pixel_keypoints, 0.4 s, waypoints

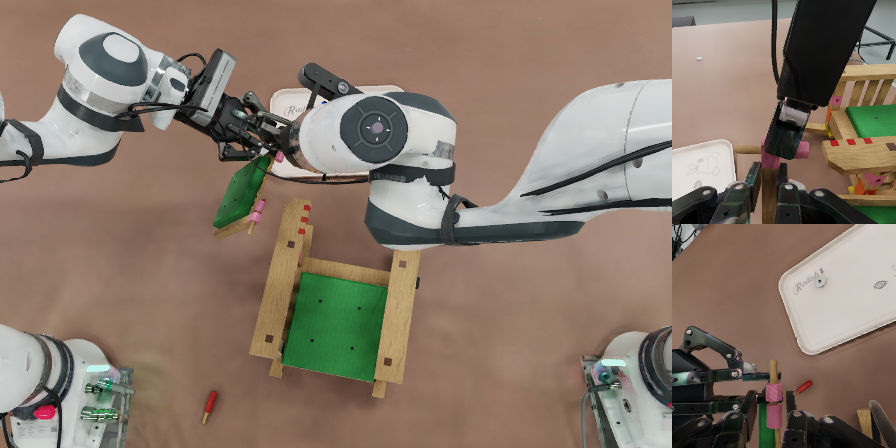R -84 -123 869, -36 -7 93, 84 41 36, 25. L -104 -130 906, 81 41 41, -29 90 -33, 14. Camera 1034, -2 -35 -94

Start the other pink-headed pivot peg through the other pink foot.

R470385499437385500458402498 L378332496440391499443377493
